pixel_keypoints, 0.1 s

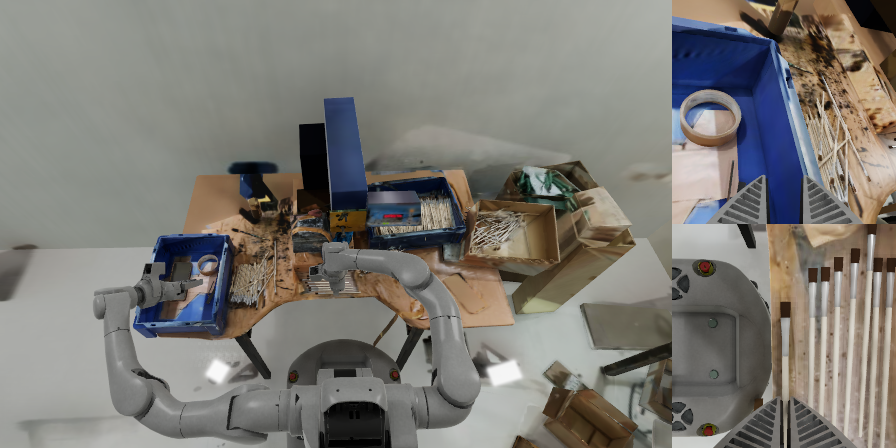R -1 274 1524, 1 54 84, -2 -84 54, 4. L -514 214 1393, 43 -3 90, 90 -5 -43, 25. Camera 1445, 0 -56 -83

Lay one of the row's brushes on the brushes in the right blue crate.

R507579498506598501506595497 L335595499367586497356586501
